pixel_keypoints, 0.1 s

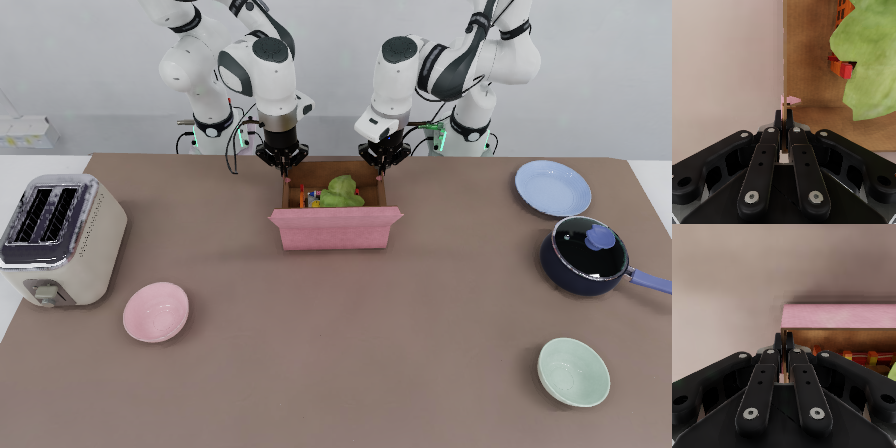R -133 -135 1090, -3 59 81, 100 0 3, 6. L 118 -139 1094, -1 58 81, -100 1 -2, 6. Camera 900, 2 -58 -81

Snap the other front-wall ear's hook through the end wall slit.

R445369501439422501458422501 L550368501536421500554420501
